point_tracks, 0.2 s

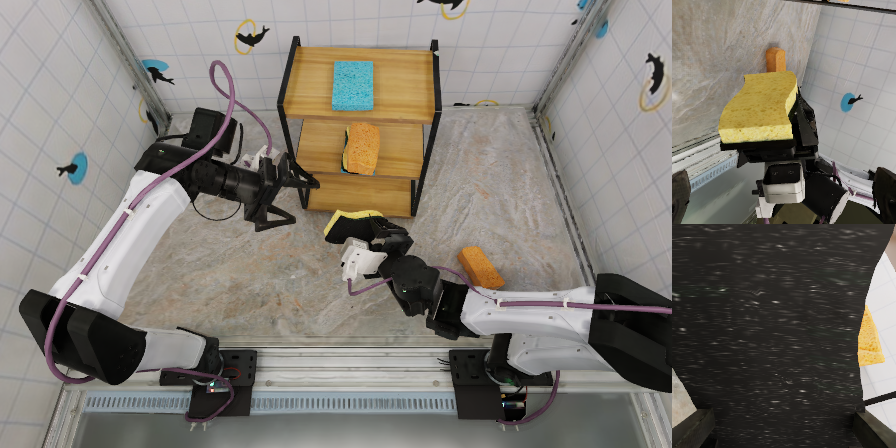R 62 8 748, -43 -69 59, 39 -72 -57, 56. L -63 -40 672, 86 22 46, 49 -61 -63, 96. Camera 845, -4 -49 -87
0: (398.0, 273.7, 0.677)
1: (358.7, 241.1, 0.769)
2: (375.3, 213.8, 0.726)
10: (235.8, 183.9, 0.617)
11: (315.7, 180.1, 0.636)
12: (288.1, 221.4, 0.709)

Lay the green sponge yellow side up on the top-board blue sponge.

0: (396.1, 269.9, 0.656)
1: (358.4, 225.5, 0.725)
2: (367.5, 213.0, 0.703)
10: (235.9, 182.9, 0.617)
11: (316.1, 179.1, 0.631)
12: (289.7, 223.8, 0.700)
